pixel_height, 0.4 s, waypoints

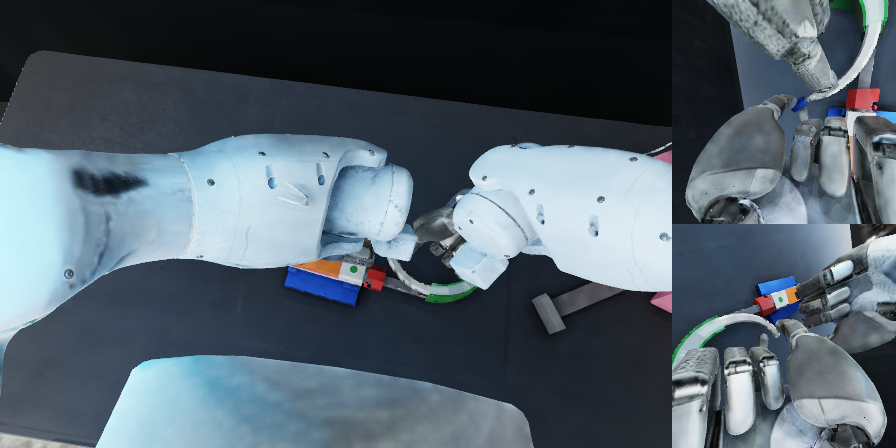R 93 696 207, -68 67 -31, -64 -74 -19, 24, tips -52 -77 197, -48 -106 197, -27 -76 98, -7 -80 92, 11 -87 83. L 68 699 254, 69 71 14, -68 70 -21, 12, tips -43 86 192, -44 107 194, -22 76 100, -3 78 94, 16 85 83. Camera 773, 0 94 33, 100 0 0

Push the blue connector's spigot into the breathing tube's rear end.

R392260048500500500502t500500500i500501500 L384218075500500500488t500500500m500500500
